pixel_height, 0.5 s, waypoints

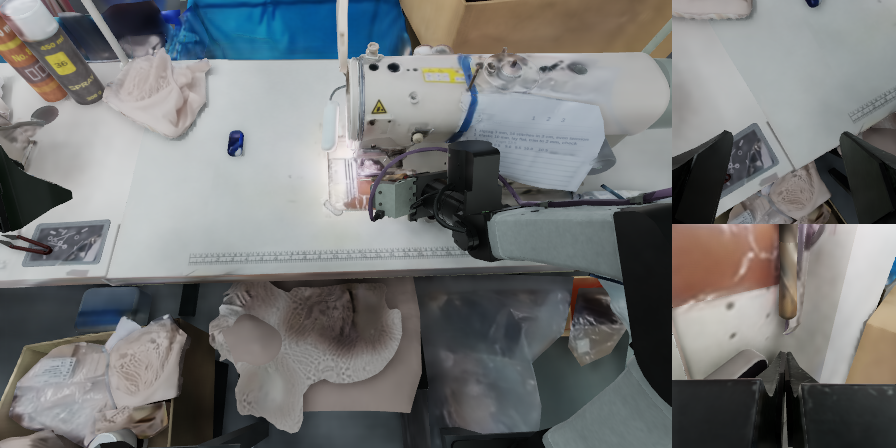R 180 553 375, -31 62 72, -8 -77 63, 0. L -376 365 244, 40 57 72, 88 -2 -47, 87. Camera 569, 1 90 44, 100 -1 0

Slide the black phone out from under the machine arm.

R426191009499501500501 L034178204500500500501
